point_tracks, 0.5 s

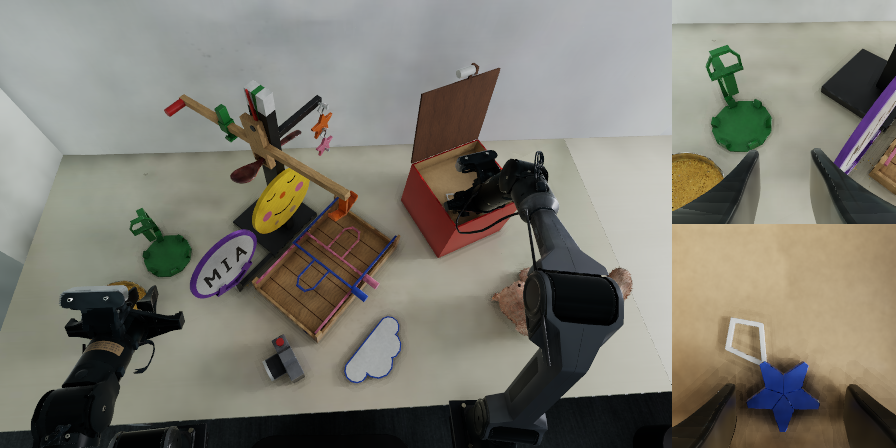R 303 -43 888, -9 17 98, 97 -20 12, 56. L -319 117 643, -8 -45 89, 100 -5 6, 24. Camera 895, 2 -48 -88
0: (494.3, 191.9, 0.771)
1: (453.1, 208.3, 0.884)
2: (484.0, 201.7, 0.893)
10: (111.4, 348.0, 0.536)
11: (156.9, 293.9, 0.645)
12: (129.5, 295.6, 0.642)

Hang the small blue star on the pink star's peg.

0: (492.9, 193.0, 0.773)
1: (457.8, 207.4, 0.888)
2: (476.8, 203.5, 0.893)
10: (111.5, 347.9, 0.536)
11: (156.8, 293.9, 0.644)
12: (129.6, 295.5, 0.642)
